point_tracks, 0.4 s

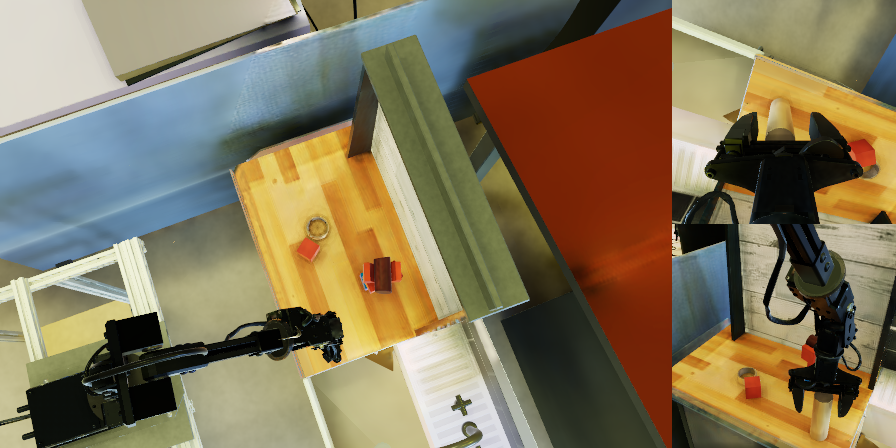R -30 177 972, -3 22 98, -65 -74 14, 54. Camera 1069, -1 -21 -98
0: (317.3, 333.4, 0.855)
1: (332.4, 355.1, 0.967)
2: (301.8, 318.5, 0.978)

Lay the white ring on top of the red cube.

0: (315.8, 313.4, 0.817)
1: (334.6, 337.8, 0.928)
2: (300.1, 300.9, 0.939)
